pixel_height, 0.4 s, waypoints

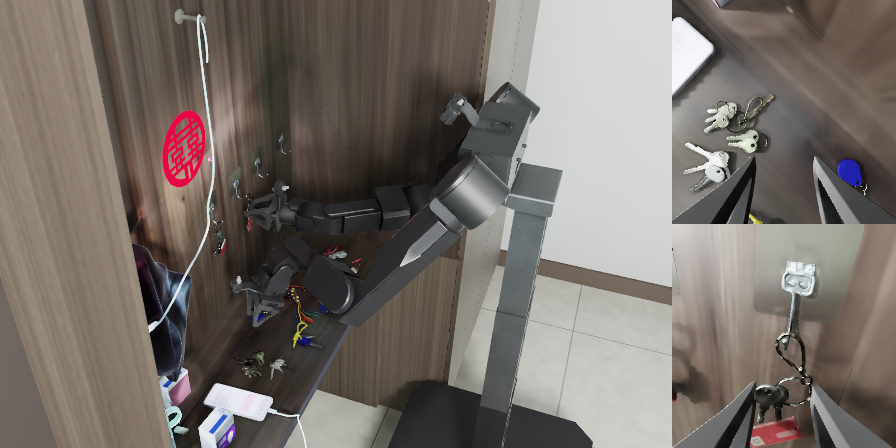R -235 1077 1648, -98 0 22, 22 -13 97, 40. L -214 1254 1403, -43 88 -18, -39 -1 92, 45. Camera 1355, 0 56 83, 100 0 0

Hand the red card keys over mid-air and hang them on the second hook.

R247211270497498500460 L254317100500500499501
